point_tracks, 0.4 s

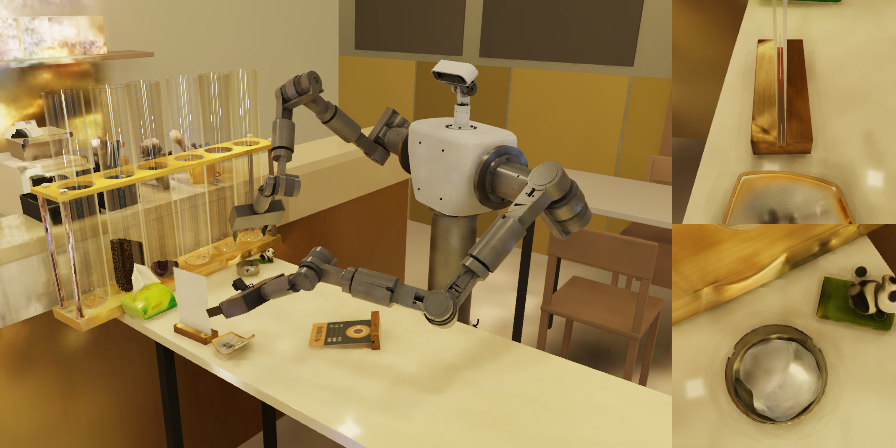R -293 34 2074, -30 48 82, 90 -15 41, 94. L -297 217 1627, -72 28 63, 57 -28 77, 85. Base. Camera 889, 0 -94 -34
0: (256.2, 216.6, 1.975)
1: (233.2, 236.9, 2.050)
2: (265.4, 231.4, 2.098)
10: (252.8, 296.4, 1.551)
11: (237.8, 298.3, 1.668)
12: (209.6, 313.4, 1.586)
base: (0.000, 0.000, 0.000)

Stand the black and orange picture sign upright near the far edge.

0: (256.2, 216.6, 1.975)
1: (233.1, 236.9, 2.050)
2: (265.3, 231.5, 2.098)
10: (254.8, 301.7, 1.528)
11: (242.4, 304.4, 1.647)
12: (215.9, 325.6, 1.569)
